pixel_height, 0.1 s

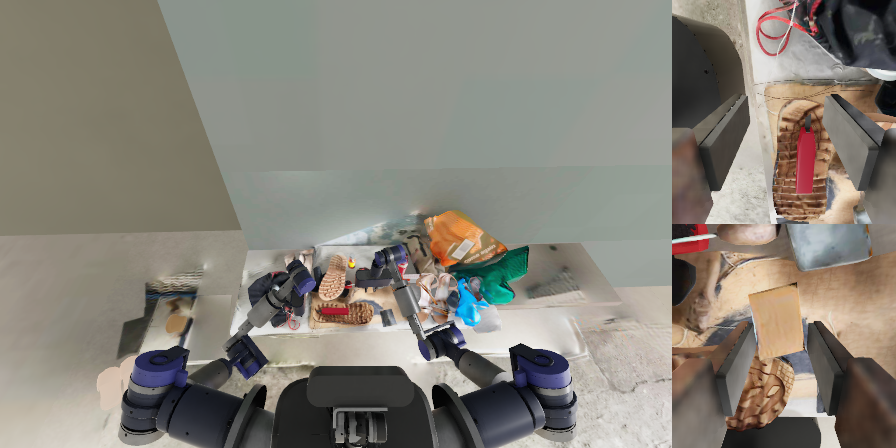R 171 1237 652, -1 99 11, 100 0 7, 32. L -130 1169 537, 0 100 0, 1 0 100, 44. Camera 1339, 1 76 65, 100 -1 0

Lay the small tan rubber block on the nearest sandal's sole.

R366301099499499500468 L302306170500500500498
